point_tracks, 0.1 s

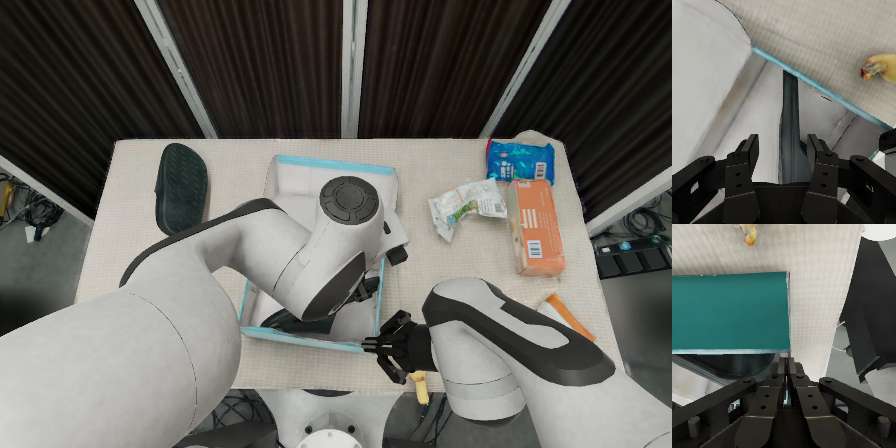R 67 226 755, -70 18 70, -15 91 -38, 1. L 26 99 766, 3 39 92, 39 84 -37, 44. Camera 903, -1 -39 -92
0: (426.9, 347.3, 0.672)
1: (372.7, 339.5, 0.759)
2: (371.4, 351.2, 0.751)
10: (349.8, 256.4, 0.656)
11: (356.7, 291.8, 0.754)
12: (343.2, 261.7, 0.778)

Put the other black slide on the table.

0: (426.9, 347.7, 0.674)
1: (373.1, 340.5, 0.761)
2: (371.9, 351.6, 0.754)
10: (356.2, 258.3, 0.656)
11: (360.5, 293.7, 0.755)
12: (347.8, 262.9, 0.779)
